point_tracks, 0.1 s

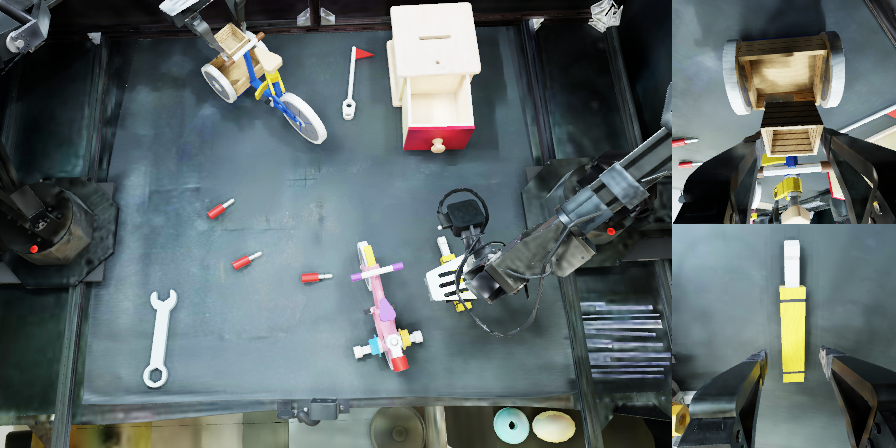R 209 96 878, -3 14 99, 97 -24 7, 44. L -188 -330 931, 25 50 83, 70 -68 19, 44. Camera 914, -1 -30 -95
0: (483.0, 278.6, 0.760)
1: (442.5, 286.0, 0.876)
2: (478.7, 276.8, 0.881)
10: (198.3, -21.3, 0.832)
11: (243.5, 27.5, 0.938)
12: (216.7, 49.6, 0.925)

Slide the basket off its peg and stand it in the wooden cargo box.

0: (482.8, 278.7, 0.760)
1: (442.3, 286.2, 0.876)
2: (478.7, 276.8, 0.881)
10: (200.2, -17.8, 0.841)
11: (235.4, 38.1, 0.942)
12: (227.2, 45.0, 0.938)
